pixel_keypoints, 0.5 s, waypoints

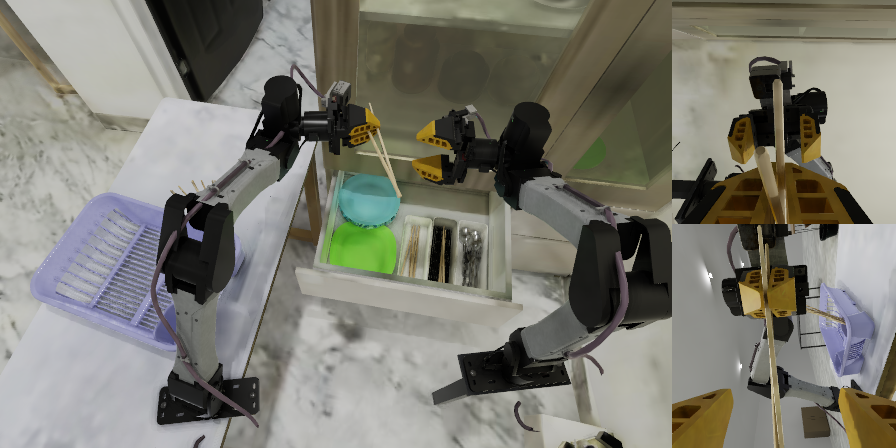R 159 -138 740, -99 -7 8, 3 55 83, 65. L 72 -189 758, 100 -1 -1, -2 -50 -87, 3. Camera 860, -2 -47 -88

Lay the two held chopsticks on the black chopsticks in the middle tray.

R653392480591361471583409484 L476355500538349503537358497
